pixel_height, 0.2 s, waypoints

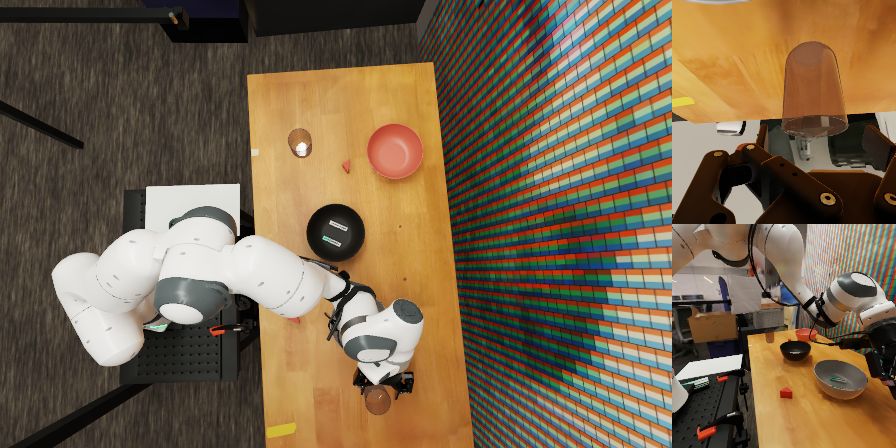R 119 1131 -330, -11 70 -70, 99 1 -15, 88. Camera 1246, 1 99 11, 100 -1 0

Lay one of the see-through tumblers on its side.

R377399071502499498499
